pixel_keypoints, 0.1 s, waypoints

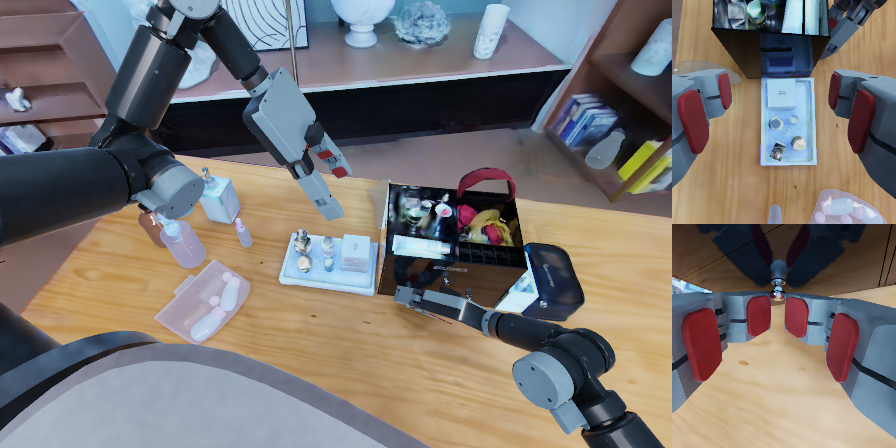R 168 186 811, -41 3 91, 82 45 35, 13. L 8 -68 699, 50 60 63, -19 78 -59, 106. Base. Head 27 52. Camera 790, -1 -62 -79

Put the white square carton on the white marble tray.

R597621499555600493573614506 L474393501499485502508425498 B500500499 E498499
